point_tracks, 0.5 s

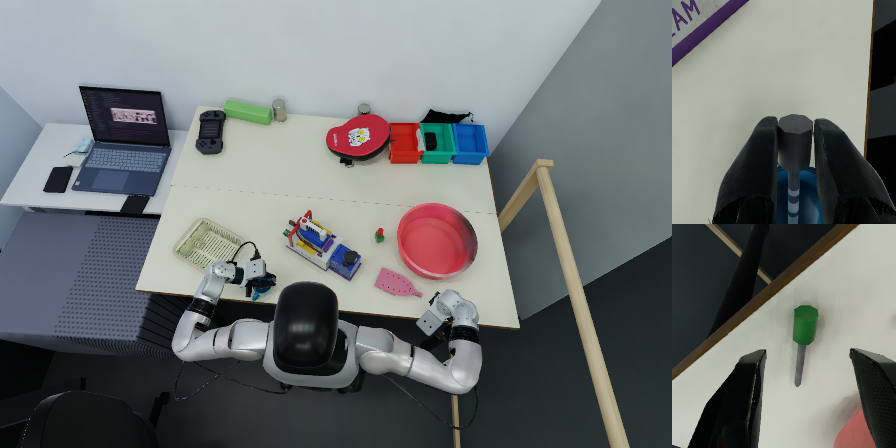R 306 254 1036, 11 35 93, -68 -66 33, 41. L -191 169 1054, 77 21 60, 11 88 -46, 15. Camera 1083, 2 -47 -88
0: (447.0, 304.4, 0.924)
1: (447.7, 317.7, 1.026)
2: (431.6, 302.4, 1.046)
10: (234.9, 275.3, 0.983)
11: (272.8, 286.0, 1.046)
12: (272.4, 274.8, 1.062)

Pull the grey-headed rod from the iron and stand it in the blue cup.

0: (447.0, 304.3, 0.924)
1: (447.6, 317.6, 1.025)
2: (431.7, 302.5, 1.045)
10: (234.9, 275.8, 0.984)
11: (272.7, 284.0, 1.051)
12: (272.6, 277.7, 1.060)
